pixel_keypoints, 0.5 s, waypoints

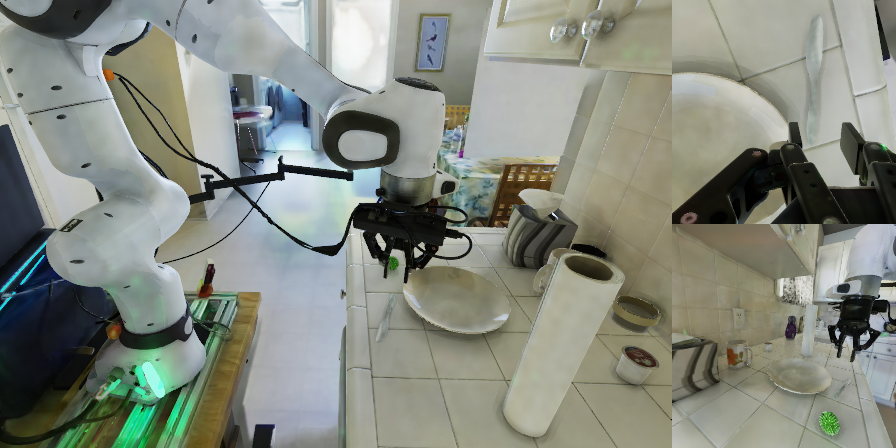R 117 96 646, 0 86 52, -94 -18 30, 36. Camera 490, 1 -89 -46

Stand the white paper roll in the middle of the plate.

R586378296608485331551470361
